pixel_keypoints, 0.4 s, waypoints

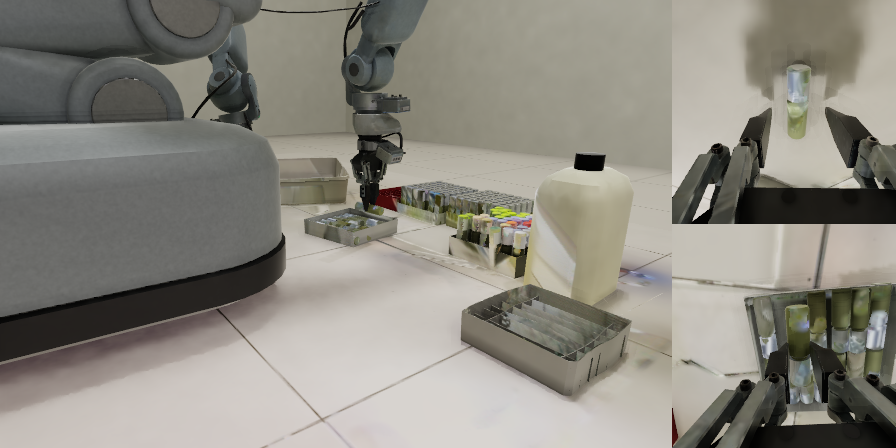R 75 -42 1026, 1 95 30, -72 21 -66, 19. L -191 -24 1108, 17 95 25, 16 -28 95, 49. Camera 310, 0 -96 -28

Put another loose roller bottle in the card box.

R535398508538476502530479510 L411419503428485506417497500
